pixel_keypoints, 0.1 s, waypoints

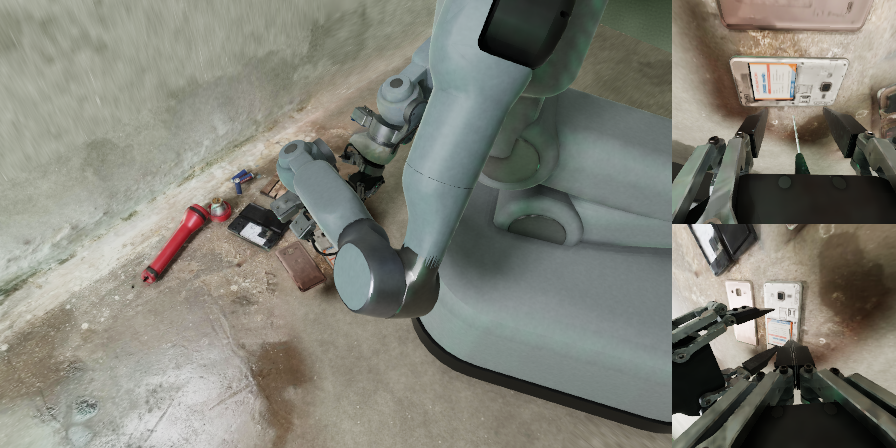R 34 -17 1232, -32 80 50, 72 -14 68, 2. L 0 25 1239, 21 44 88, -57 -67 47, 60. Camera 1019, 0 -64 -77

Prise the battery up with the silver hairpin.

R533433499512499500517498496 L489492501491508502512547498
